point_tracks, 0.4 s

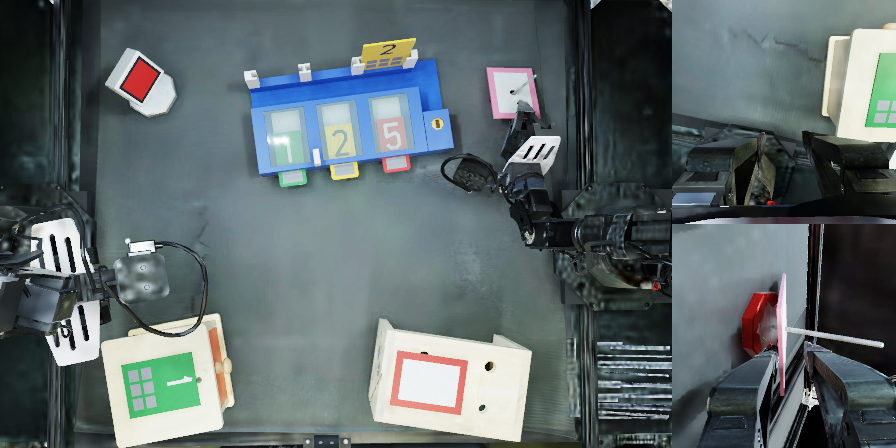R 293 -179 820, -2 -89 45, 3 -45 -89, 19. L -295 76 639, -2 5 100, 20 98 -5, 29. Camera 853, 2 -5 -100
0: (533.8, 176.0, 0.767)
1: (515.4, 119.7, 0.838)
2: (524.1, 103.7, 0.803)
10: (45.9, 293.2, 0.520)
11: (101.6, 304.9, 0.638)
12: (94.4, 265.7, 0.641)

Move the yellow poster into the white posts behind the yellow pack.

0: (540.8, 191.0, 0.739)
1: (521.2, 131.9, 0.811)
2: (530.4, 115.4, 0.775)
10: (45.9, 293.2, 0.520)
11: (101.5, 304.9, 0.639)
12: (94.2, 265.6, 0.641)
